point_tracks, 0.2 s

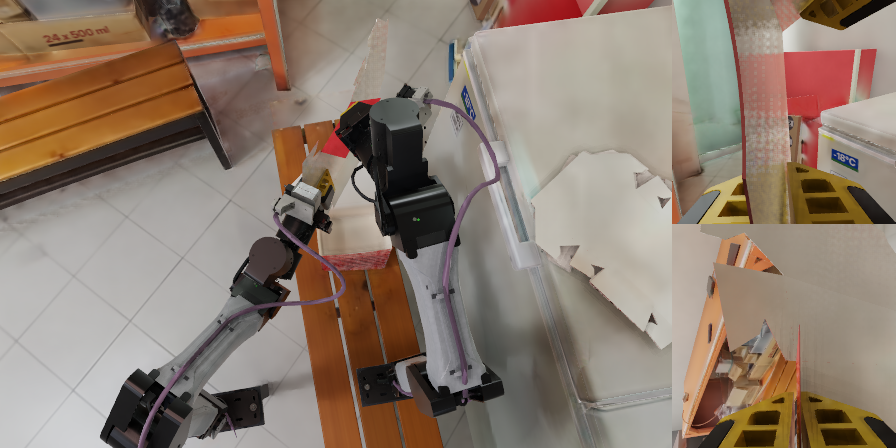R 31 -171 676, -29 -66 70, 55 48 68, 2. L -22 -86 750, 43 -90 11, 90 41 -15, 3. Camera 1222, 0 -29 -96
0: (383.3, 157.6, 0.593)
1: (351.9, 111.0, 0.668)
2: (359.3, 120.2, 0.684)
10: (293.4, 236.8, 0.737)
11: (329.4, 177.7, 0.749)
12: (317.8, 172.6, 0.752)

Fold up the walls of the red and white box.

0: (383.4, 158.0, 0.593)
1: (351.0, 112.3, 0.669)
2: (358.1, 121.1, 0.684)
10: (292.2, 236.2, 0.737)
11: (328.8, 177.6, 0.749)
12: (318.3, 172.7, 0.752)
